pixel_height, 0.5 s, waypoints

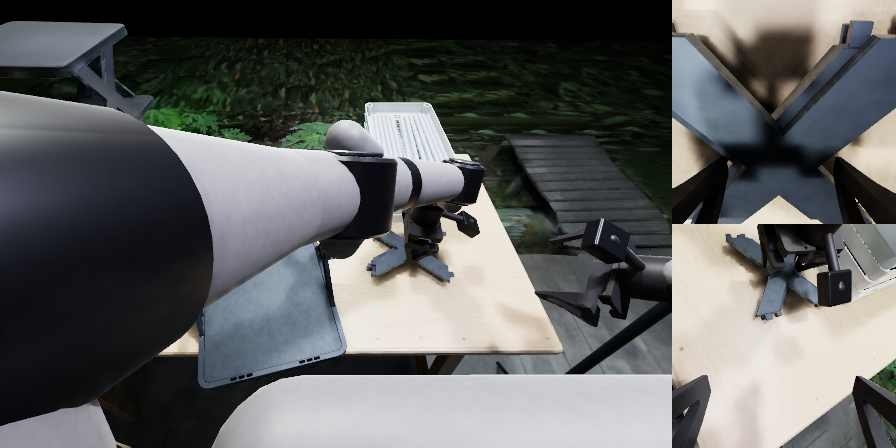R 341 416 308, -55 61 58, 46 -36 81, 90. L 169 549 463, -12 99 1, -9 0 -100, 67. Base. Camera 581, 1 72 69, 100 -1 0

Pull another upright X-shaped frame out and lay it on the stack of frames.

R552269165500500500499 L417227094501500498501 B500500500
